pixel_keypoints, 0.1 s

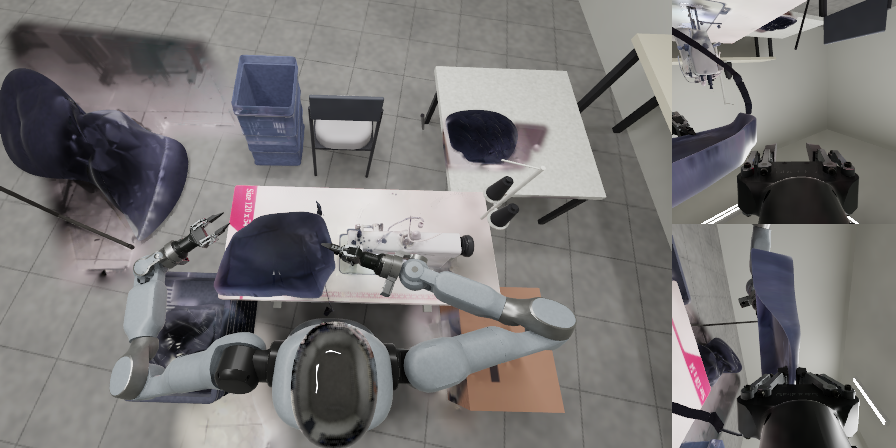R -37 70 982, -95 -30 8, 5 -41 -91, 10. L -386 -15 1078, 82 -56 5, -56 -80 23, 44. Camera 1337, 2 -35 -94

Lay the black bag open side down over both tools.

R522555522486540516485536526 L353528501377485510388509507
